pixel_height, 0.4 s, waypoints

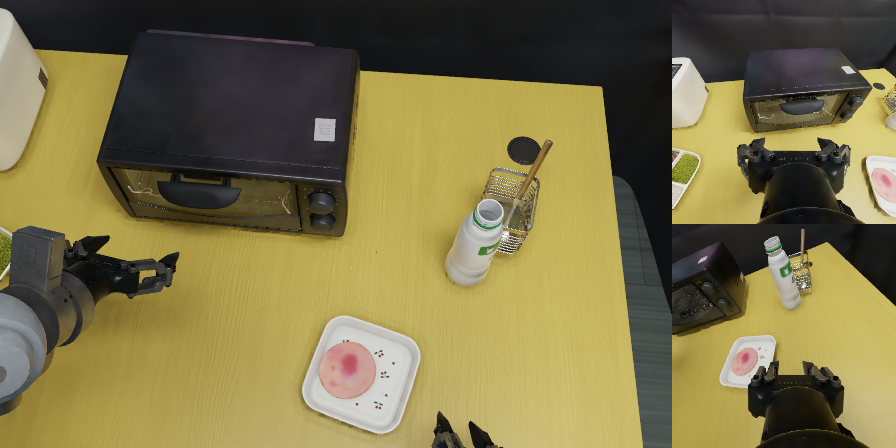R 157 917 173, -9 72 69, 93 31 -21, 44. L -248 798 372, 20 71 67, 97 -3 -26, 95. Camera 995, 0 89 45, 100 0 0

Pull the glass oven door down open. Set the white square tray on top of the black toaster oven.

R409425054493512513482 L186185212468485509499
